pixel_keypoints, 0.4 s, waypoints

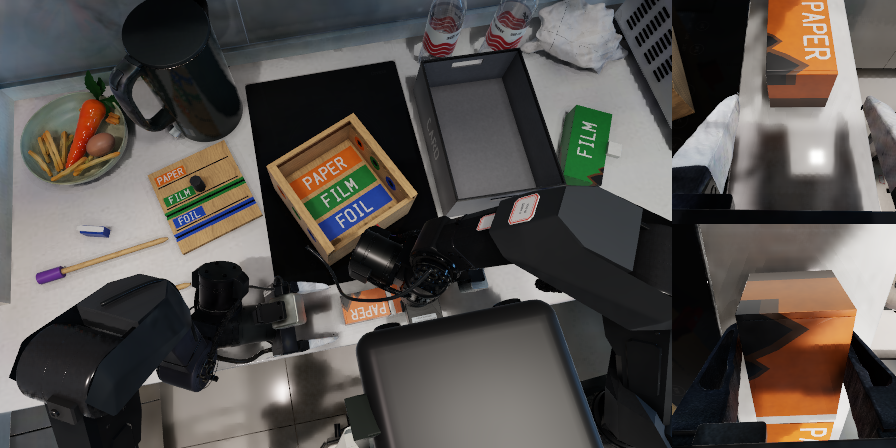R 124 119 712, 6 29 96, 20 94 -30, 46. L -16 142 690, 89 -4 46, 19 94 -29, 70. Camera 743, 0 -29 -96

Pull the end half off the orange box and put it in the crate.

R583590499573597490576615509 L448644531522672528510587528
